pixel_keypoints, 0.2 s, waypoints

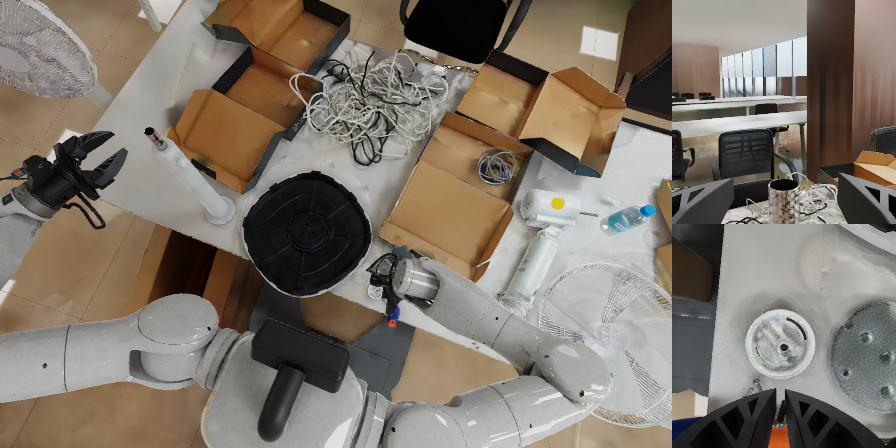R 153 197 1017, -17 27 95, 26 -92 31, 5. L -450 -161 701, 75 -64 14, 66 72 -23, 59. Camera 1120, 0 -31 -95

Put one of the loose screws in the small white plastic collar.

R564592502549602503550594501 L230437500291402498270362501
